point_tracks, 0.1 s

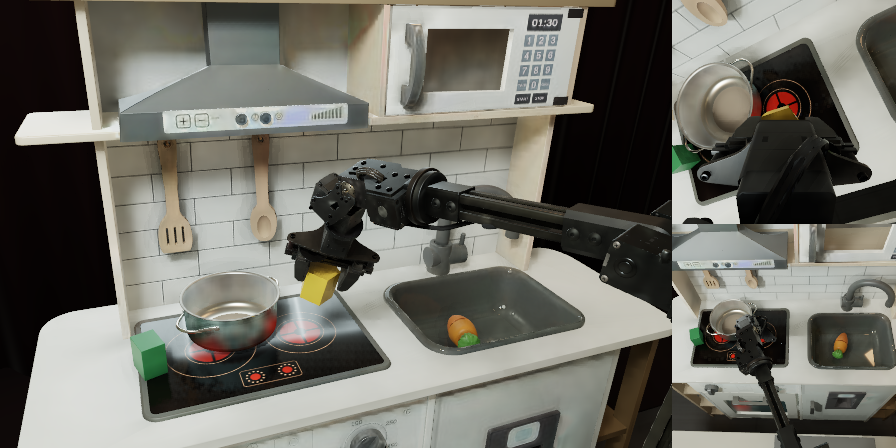R -14 56 639, -23 59 78, 97 24 10, 38. Camera 407, 2 -92 -39
0: (349.5, 208.8, 0.545)
1: (298.9, 267.2, 0.636)
2: (348.1, 278.9, 0.641)

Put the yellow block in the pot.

0: (314.2, 204.2, 0.552)
1: (283.7, 268.3, 0.642)
2: (300.6, 272.9, 0.644)
